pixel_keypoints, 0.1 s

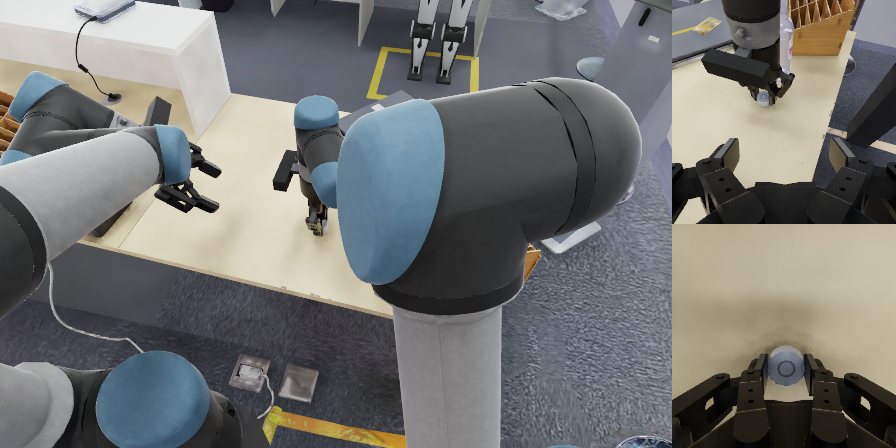R -34 -3 940, 0 63 77, 21 -76 62, 32. L -216 -62 764, 70 39 60, 13 76 -64, 80. Camera 753, 0 -64 -77

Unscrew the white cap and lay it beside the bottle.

R483444504481520497488485509 L315399500378477502381421498
